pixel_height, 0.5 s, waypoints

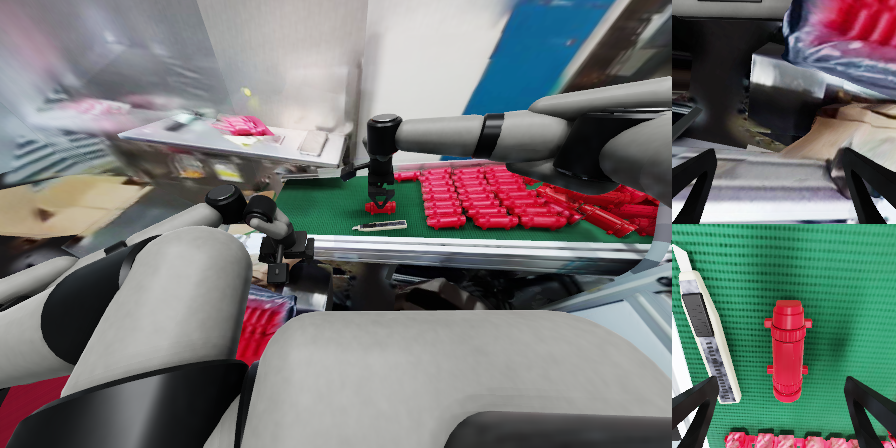R 134 353 461, 15 99 4, 11 -6 99, 89. L -122 451 289, 3 100 0, -100 3 -3, 89. Base. Camera 428, 0 72 69, 100 0 0

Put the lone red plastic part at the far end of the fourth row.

R379206029499501499459 B500500500
